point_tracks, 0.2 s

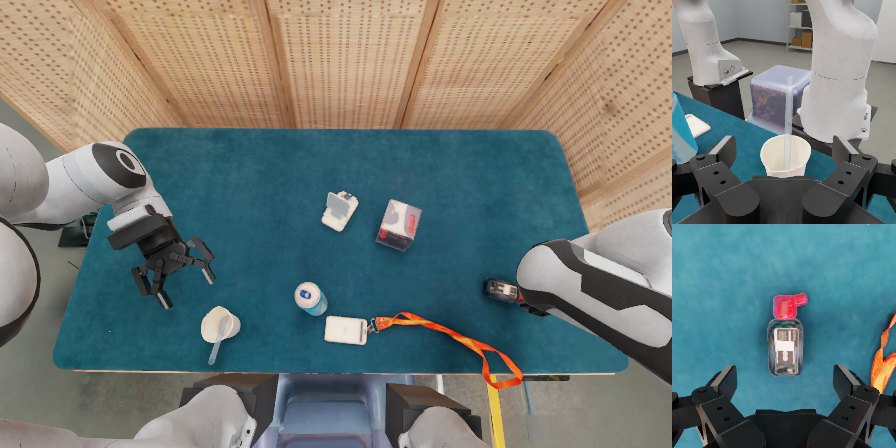R 418 131 641, 0 37 93, -29 89 -35, 85. L -299 142 594, 49 87 4, -85 49 -19, 85. Camera 761, -1 -37 -93
0: (564.4, 271.5, 0.529)
1: (526.1, 261.0, 0.659)
2: (523.4, 306.6, 0.622)
10: (160.5, 242.3, 0.589)
11: (165.7, 307.0, 0.584)
12: (214.2, 279.9, 0.604)

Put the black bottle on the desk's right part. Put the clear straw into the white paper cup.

0: (563.5, 271.2, 0.530)
1: (525.3, 260.6, 0.660)
2: (522.6, 306.3, 0.623)
10: (160.4, 242.3, 0.589)
11: (165.7, 307.0, 0.584)
12: (214.2, 279.9, 0.604)
